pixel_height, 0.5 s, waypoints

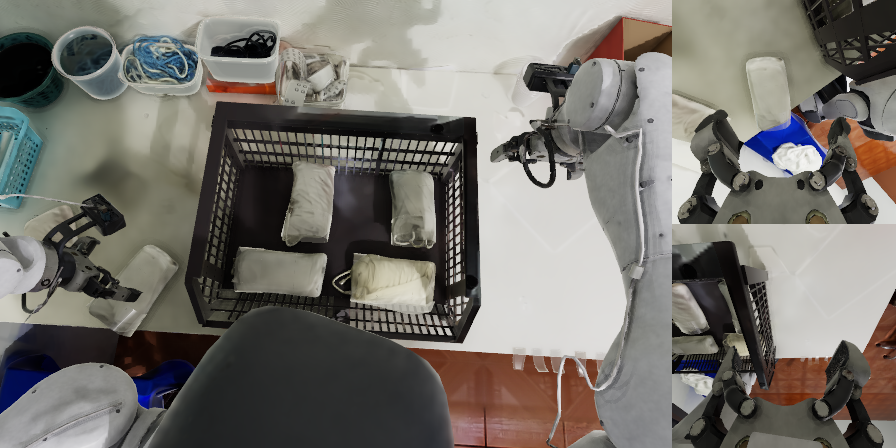R 323 646 307, 1 98 18, 99 0 -10, 120. L -397 755 138, 26 96 11, 77 -14 -62, 120. Camera 923, 0 96 29, 100 0 0

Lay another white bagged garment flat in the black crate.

R529162277500500500501 L107276119504483499501
